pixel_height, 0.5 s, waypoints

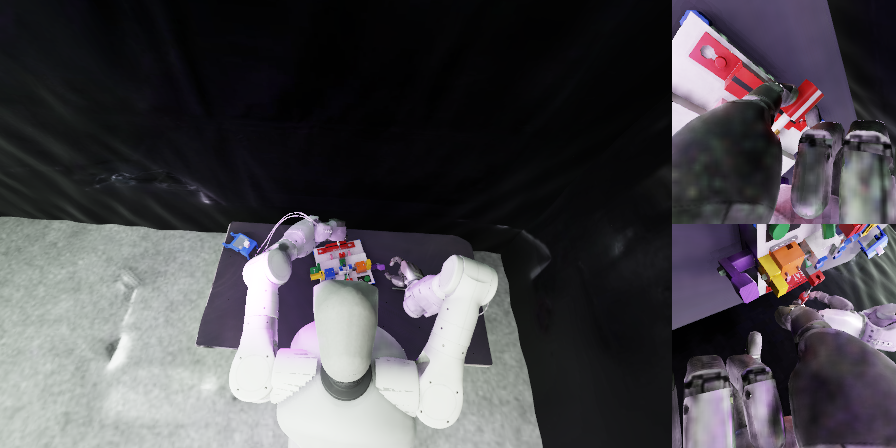R 247 1174 529, -57 71 42, -58 2 -81, 26, tips -39 -77 199, -35 -109 197, -18 -75 99, 1 -78 91, 19 -87 80. L 33 1228 706, -5 88 47, 96 -8 25, 16, tips -40 84 194, -40 108 195, -17 75 101, 3 76 93, 21 82 84. Camera 1324, 2 85 53, 100 -2 0

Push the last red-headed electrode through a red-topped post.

R389268150500500500501t500500500i500500500 L338240096500500500496t500500500i500500500
